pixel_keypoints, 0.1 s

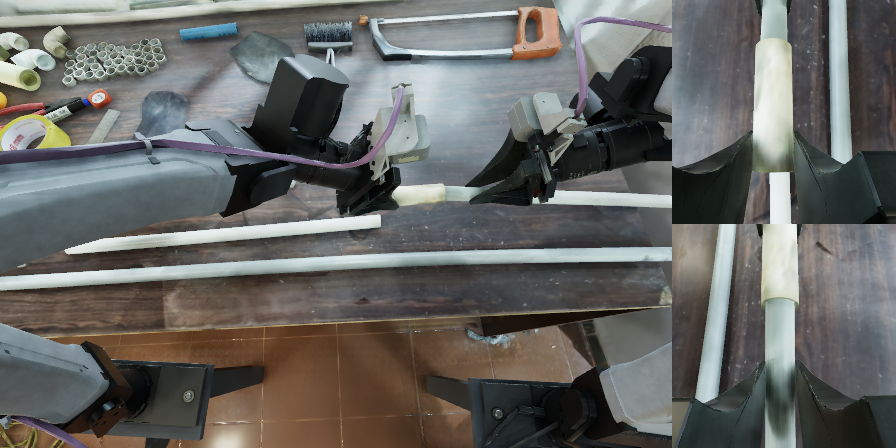R 203 -47 495, -89 22 40, -6 -92 38, 21. L 81 -43 488, 88 14 45, 5 92 -38, 28. Camera 540, -3 -37 -93

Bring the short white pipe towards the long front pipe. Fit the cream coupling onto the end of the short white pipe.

R734416500639460508636442492 L481429488557465508555446486
